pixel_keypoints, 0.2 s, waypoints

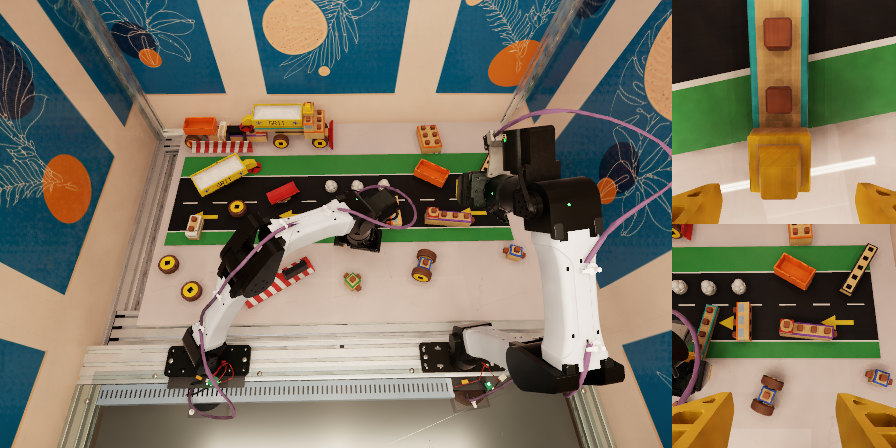R 279 -70 713, -1 -18 98, 100 -1 1, 51. L 60 49 1006, 5 27 96, 98 15 -9, 65. Camera 943, 0 -50 -87

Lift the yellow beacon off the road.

R673455500627446500660445500 L521510512537530511504523511
